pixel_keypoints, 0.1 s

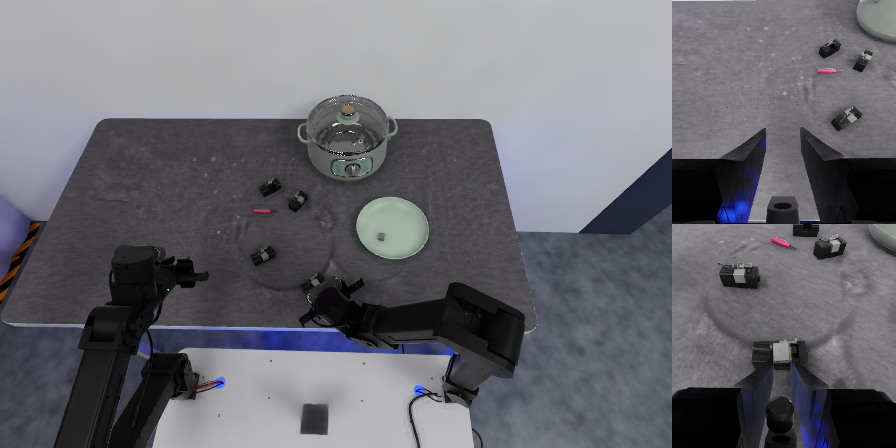R -40 158 929, -43 -27 86, 84 -48 27, 15. L -338 81 816, 1 -33 94, 100 1 -1, 32. Camera 926, -1 -52 -86

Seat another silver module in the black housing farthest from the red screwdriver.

R504630506480598507487592503 L319596500359556500332555500
